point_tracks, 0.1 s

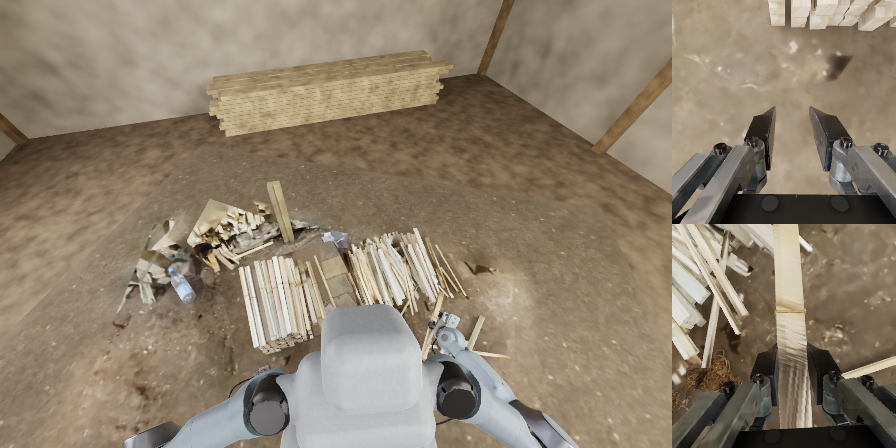R 479 493 1256, 13 17 98, 87 45 -20, 23. L -298 714 1185, -13 27 96, 93 -29 21, 29. Camera 1472, -3 -63 -78
0: (439.4, 329.5, 1.139)
1: (428.9, 321.5, 1.260)
2: (437.1, 326.1, 1.252)
10: (268.8, 386.0, 1.070)
11: (277.1, 375.0, 1.190)
12: (266.9, 379.3, 1.180)

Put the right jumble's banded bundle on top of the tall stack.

0: (432.0, 327.5, 1.140)
1: (423.4, 320.5, 1.260)
2: (427.2, 322.5, 1.257)
10: (268.7, 386.0, 1.070)
11: (277.3, 374.9, 1.190)
12: (266.7, 379.4, 1.180)
